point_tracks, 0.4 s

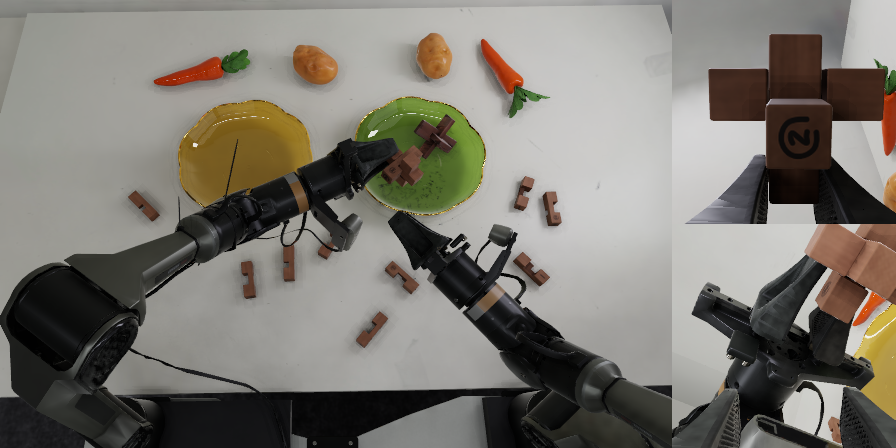R 90 -1 657, -67 -69 26, 32 4 95, 42. L 71 -99 706, 88 -41 23, -9 34 94, 18. Camera 850, 0 -37 -93
0: (472.3, 289.8, 0.626)
1: (399.9, 222.2, 0.628)
2: (409.0, 224.3, 0.687)
10: (310.2, 186.8, 0.678)
11: (384.0, 159.7, 0.723)
12: (388.9, 147.2, 0.688)

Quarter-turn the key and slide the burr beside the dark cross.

0: (466.2, 300.1, 0.634)
1: (374.5, 265.0, 0.652)
2: (396.2, 243.6, 0.697)
10: (292.6, 202.2, 0.699)
11: (362.9, 182.9, 0.756)
12: (368.6, 178.4, 0.736)
